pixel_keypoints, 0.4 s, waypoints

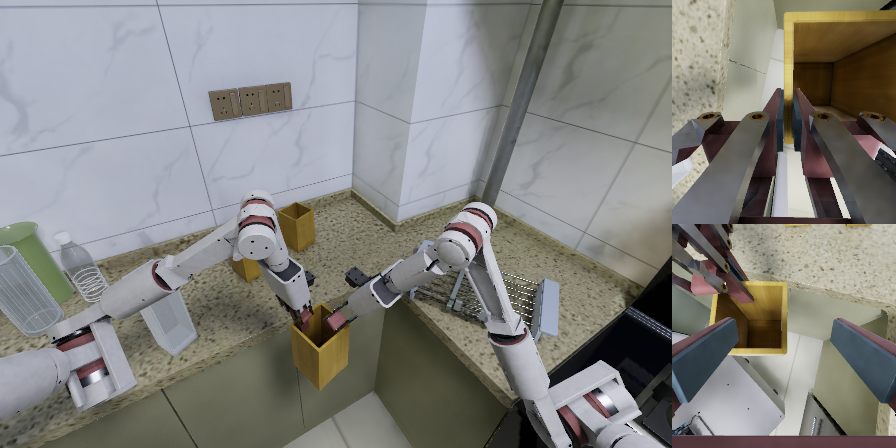R 13 171 634, -40 44 80, 71 -41 58, 78. L -71 205 665, 13 73 67, 71 41 -58, 6. Base. Head 0 36. Camera 730, 0 -81 -58

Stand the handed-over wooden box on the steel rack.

R536605501489651500523609500 L455572435472633445466624440
